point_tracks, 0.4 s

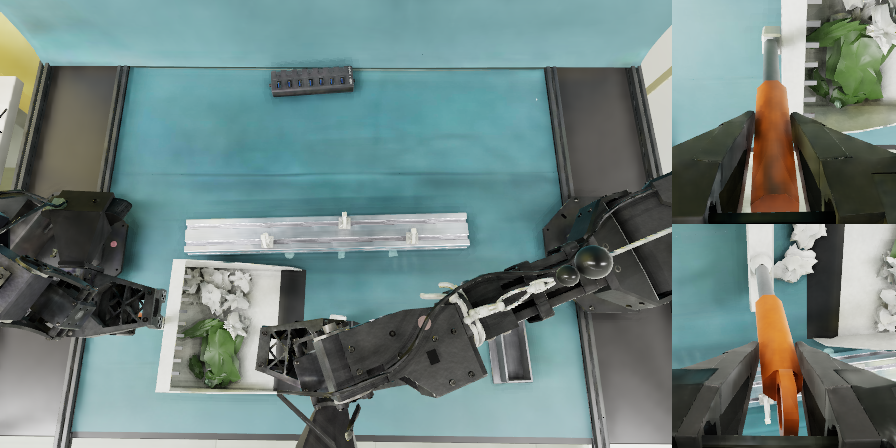R -8 151 526, -7 25 97, -99 -11 -4, 19. L -279 116 578, -1 27 96, 100 3 0, 18. Camera 786, -1 -27 -96
0: (336.1, 355.6, 0.410)
1: (345.4, 353.0, 0.527)
2: (313.0, 349.8, 0.525)
10: (69.9, 303.3, 0.463)
11: (137.2, 313.2, 0.578)
12: (107.8, 312.2, 0.578)

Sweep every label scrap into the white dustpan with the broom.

0: (290.6, 337.7, 0.411)
1: (284.1, 337.4, 0.526)
2: (267.3, 336.0, 0.522)
10: (73.7, 303.3, 0.463)
11: (133.3, 312.9, 0.578)
12: (118.0, 312.5, 0.578)
